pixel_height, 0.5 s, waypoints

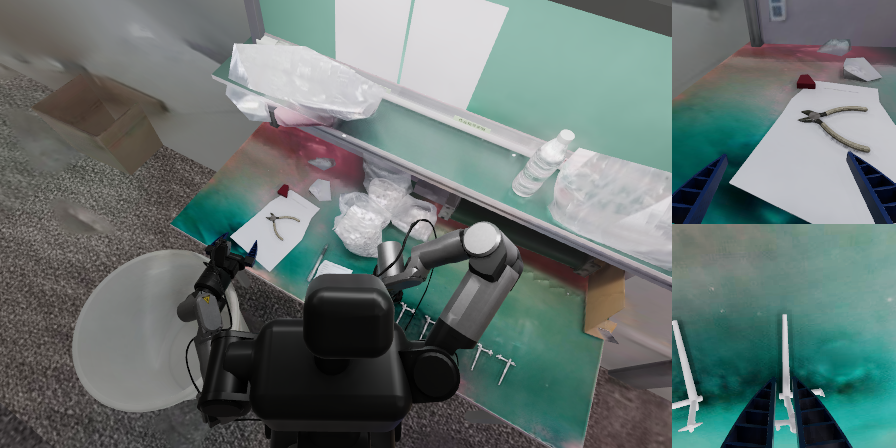R 162 1160 350, 0 100 -1, -85 0 53, 14. L -313 1102 531, 28 27 92, 96 0 -29, 102. Camera 1185, 1 88 48, 100 -1 0

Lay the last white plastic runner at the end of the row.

R383289110501500500555 L241240082500500500501
